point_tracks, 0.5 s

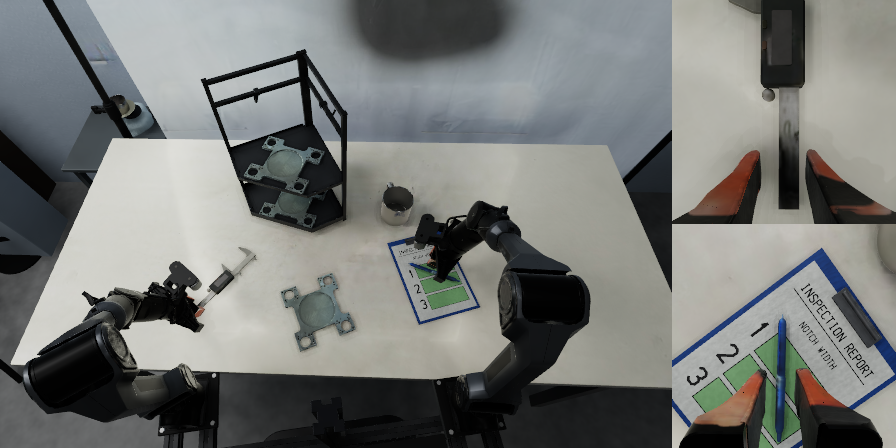R 237 87 938, -24 43 87, 39 -78 49, 23. L -346 201 941, 24 22 95, 78 54 -32, 32. Camera 920, -2 -52 -86
0: (459.0, 240.6, 0.833)
1: (431.0, 267.2, 0.927)
2: (435.7, 252.4, 0.949)
10: (160.9, 305.7, 0.827)
11: (201.1, 313.1, 0.933)
12: (187.1, 300.2, 0.949)

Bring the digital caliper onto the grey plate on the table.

0: (458.9, 240.6, 0.834)
1: (430.9, 267.4, 0.927)
2: (435.6, 252.4, 0.949)
10: (161.6, 307.4, 0.830)
11: (201.5, 315.3, 0.934)
12: (187.6, 302.5, 0.951)
